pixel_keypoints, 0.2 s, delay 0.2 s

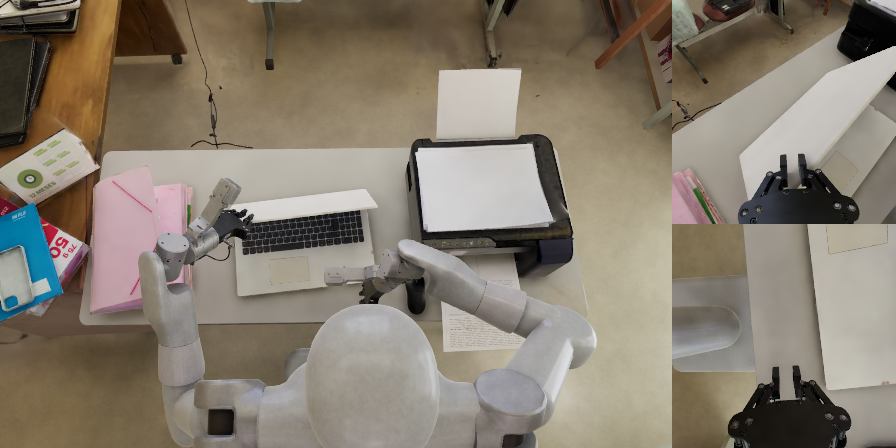R 72 190 1276, -29 41 87, -2 -91 42, 16. L -213 -18 1165, 42 -33 84, 82 54 -20, 14. Camera 1328, -1 -34 -94

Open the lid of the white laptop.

R545588500528617501527601499 L390558528423544533410531534
